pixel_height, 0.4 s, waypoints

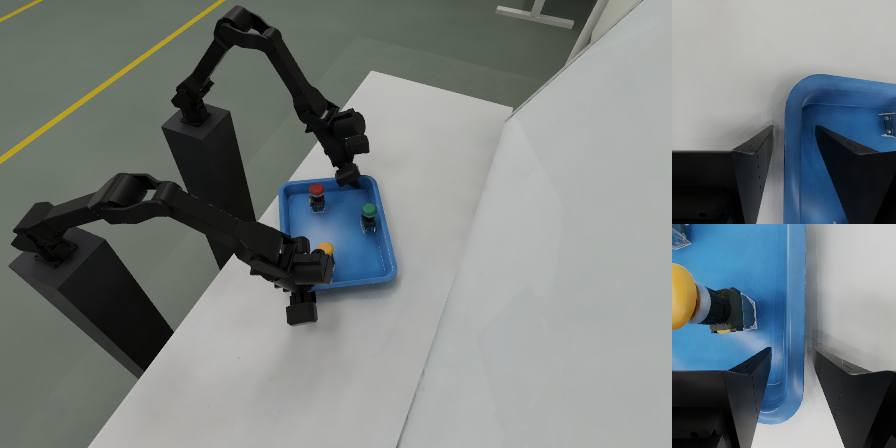R -57 846 475, 31 91 28, 13 26 -96, 39. L 55 848 811, 47 87 -18, 12 -26 -96, 40. Camera 874, 0 79 61, 100 0 0

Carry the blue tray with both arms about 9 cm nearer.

R310287027500501501461 L355181024500500500460
